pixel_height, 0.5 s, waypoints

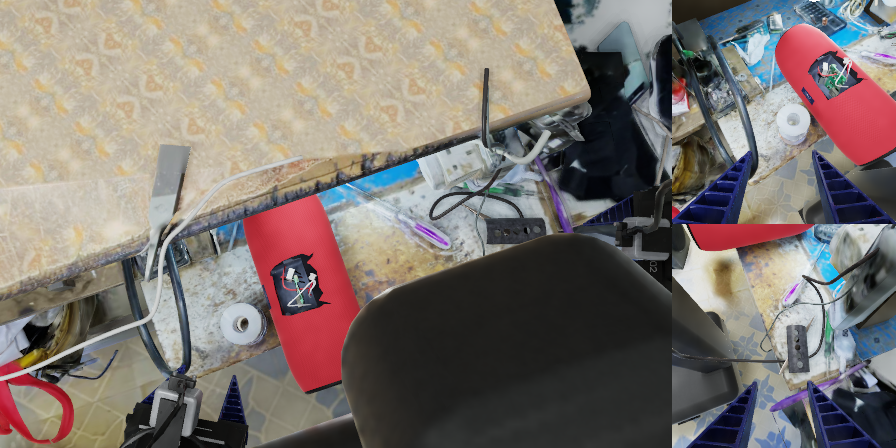R 302 979 133, -68 74 5, 1 -6 100, 46. L -145 957 -21, 14 66 74, 98 1 -20, 57. Camera 1107, 0 99 16, 100 0 0

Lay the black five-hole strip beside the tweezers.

R614247147500501503500 L207378149500500500499
